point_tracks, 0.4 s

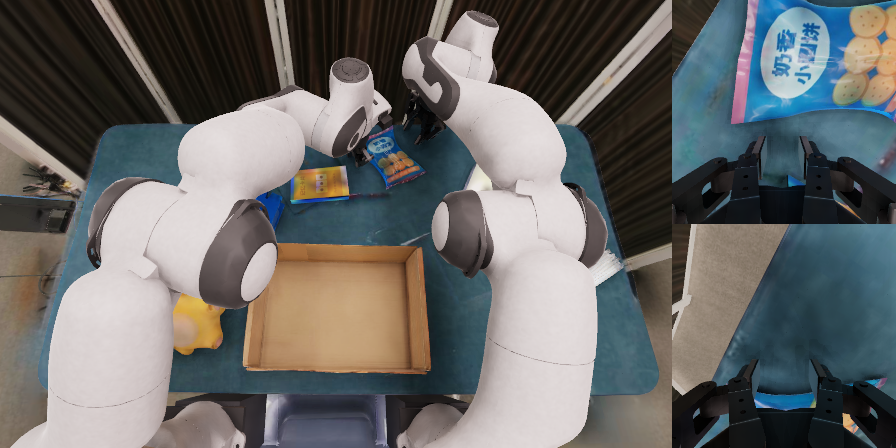R 215 -252 998, -23 47 85, 50 81 -31, 45. L 51 -181 973, 7 31 95, 58 76 -29, 30. Camera 874, 0 -36 -93
0: (434.1, 99.0, 0.896)
1: (407.4, 124.0, 1.008)
2: (420.7, 141.1, 0.988)
10: (353.8, 132.1, 0.859)
11: (360.6, 163.3, 0.966)
12: (349.5, 150.2, 0.980)

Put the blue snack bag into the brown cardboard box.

0: (432.8, 101.9, 0.907)
1: (406.4, 126.2, 1.019)
2: (419.7, 143.3, 0.999)
10: (353.9, 134.9, 0.871)
11: (360.6, 165.3, 0.977)
12: (349.7, 152.3, 0.992)
